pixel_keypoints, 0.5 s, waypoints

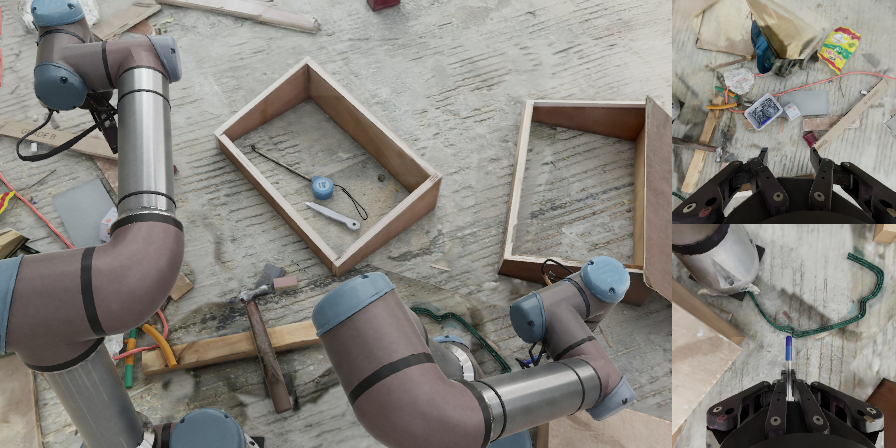R 436 258 1303, -1 56 83, -38 -77 51, 8. L -447 -173 1281, 0 55 83, -51 -72 48, 69. Camera 1305, 0 -56 -83

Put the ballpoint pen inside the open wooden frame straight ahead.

R730529517716580518708572512 L258306500269348501286394499
